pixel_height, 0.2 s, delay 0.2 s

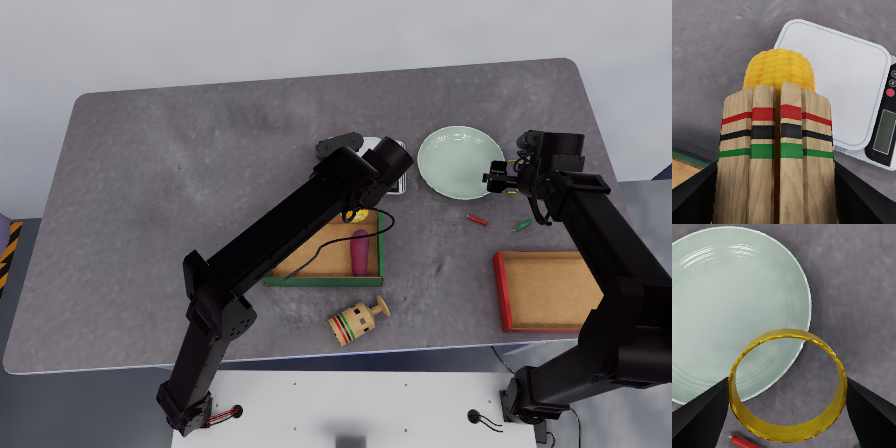R 324 763 436, -3 81 59, 99 10 -9, 67. L -22 713 408, -18 81 56, 95 0 31, 58. Camera 878, -5 91 41, 100 5 0

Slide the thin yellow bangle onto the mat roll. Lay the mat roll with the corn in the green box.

R492182136529493501489 L343178173504497499488
